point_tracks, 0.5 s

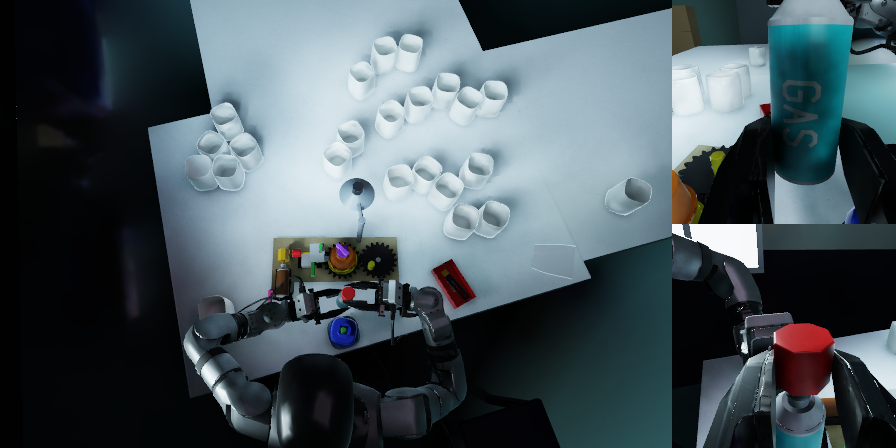R 28 153 910, -99 -10 -5, 8 -94 32, 28. L 19 182 992, 98 -21 -2, 19 93 -31, 34. Camera 1150, 0 -33 -94
0: (403.1, 299.1, 0.916)
1: (348.0, 305.4, 0.902)
2: (349.5, 283.3, 0.918)
10: (294.8, 310.9, 0.994)
11: (346.4, 311.8, 0.984)
12: (341.8, 289.4, 1.001)

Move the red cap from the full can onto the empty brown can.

0: (407.6, 296.6, 0.878)
1: (350.6, 296.0, 0.868)
2: (351.2, 286.5, 0.875)
10: (294.6, 310.9, 0.995)
11: (344.8, 304.5, 0.990)
12: (343.0, 296.2, 0.997)
